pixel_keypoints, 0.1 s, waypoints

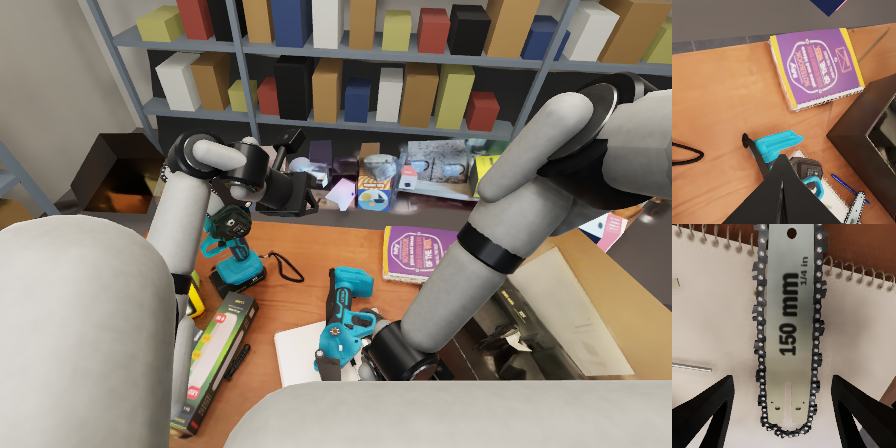R 82 328 560, 0 69 72, 49 63 -60, 61. L -41 -31 608, 56 24 79, 81 2 -58, 0. Base. Camera 672, 0 -70 -72

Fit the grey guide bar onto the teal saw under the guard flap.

R558759515535757515564830510 L431445497482475499474475499 B500500500
